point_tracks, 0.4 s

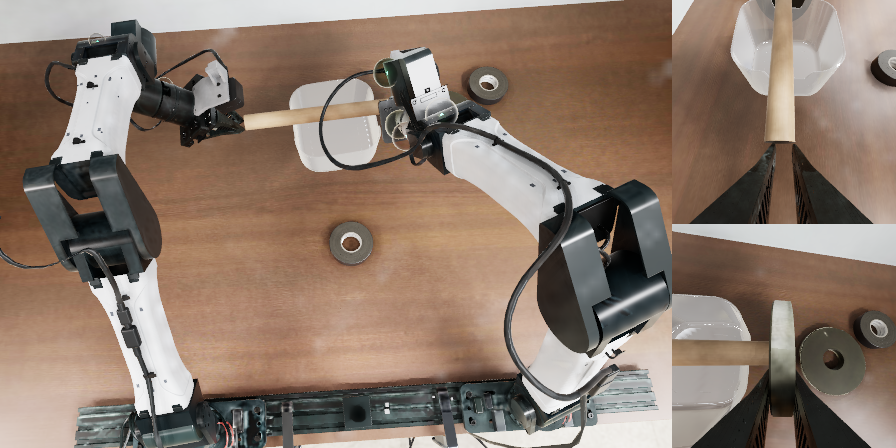R 117 -195 788, -2 -37 93, 99 -15 -4, 17. L -171 -171 797, 70 13 70, 15 94 -32, 15. Camera 791, -1 -31 -95
0: (417.3, 120.7, 0.676)
1: (393.8, 111.3, 0.789)
2: (415.5, 107.8, 0.787)
10: (170.9, 103.4, 0.713)
11: (237.8, 133.7, 0.792)
12: (236.2, 116.3, 0.803)

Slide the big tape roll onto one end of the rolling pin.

0: (423.1, 121.4, 0.662)
1: (399.8, 111.7, 0.774)
2: (411.6, 110.0, 0.775)
10: (170.9, 103.5, 0.713)
11: (237.9, 133.5, 0.792)
12: (236.2, 116.6, 0.803)
